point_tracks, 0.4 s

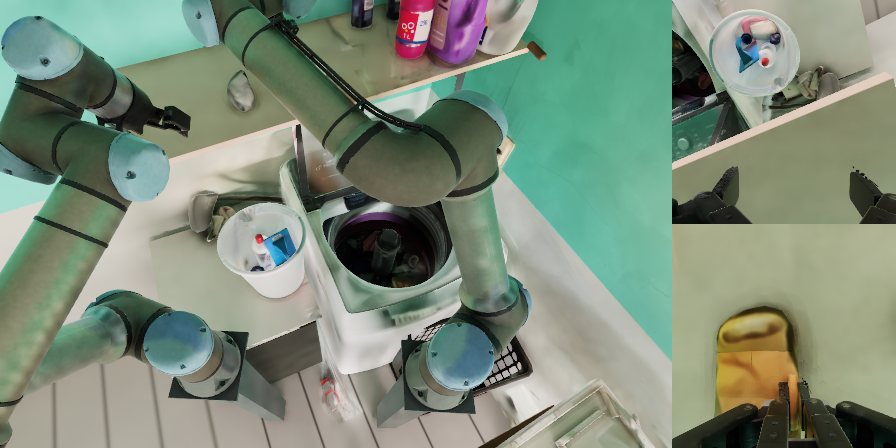R -146 -409 915, 3 28 96, -92 39 -8, 9. L -350 -190 756, 3 7 100, -100 -5 3, 88. Camera 603, -1 -53 -85
0: (266.6, 18.4, 0.800)
1: (282.4, 55.9, 0.916)
2: (271.4, 60.0, 0.914)
10: (129.7, 108.0, 0.636)
11: (138.1, 129.4, 0.757)
12: (190.1, 131.5, 0.754)

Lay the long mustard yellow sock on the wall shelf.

0: (266.3, 20.5, 0.800)
1: (280.5, 58.3, 0.916)
2: (272.9, 61.2, 0.914)
